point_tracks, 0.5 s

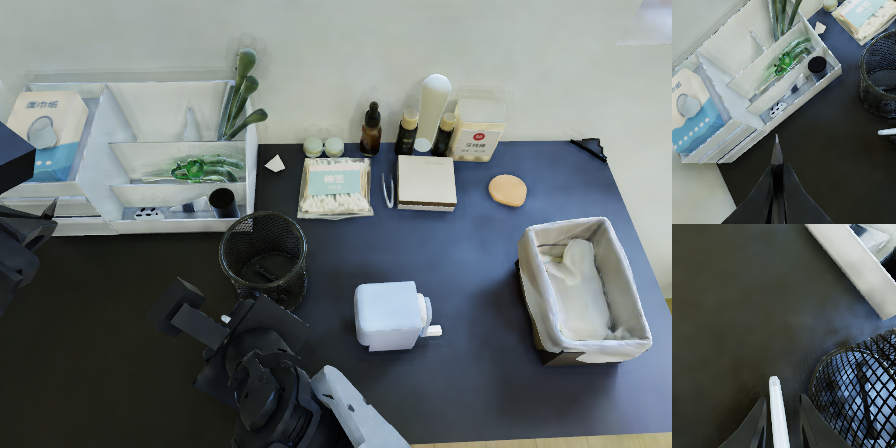R -111 112 526, -40 -15 90, 60 -79 13, 20. L -230 5 364, 14 -24 96, 79 61 3, 6. Camera 533, 1 -50 -86
0: (264.5, 370.4, 0.417)
1: (224.8, 339.2, 0.523)
2: (247.4, 309.5, 0.529)
10: (-134.4, 288.3, 0.249)
11: (50.9, 240.5, 0.364)
12: (23.1, 219.7, 0.363)

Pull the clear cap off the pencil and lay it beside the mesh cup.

0: (270.3, 395.9, 0.359)
1: (217.2, 340.0, 0.460)
2: (249.1, 309.6, 0.466)
10: (-95.9, 301.8, 0.257)
11: (69.5, 254.7, 0.373)
12: (49.7, 238.3, 0.373)
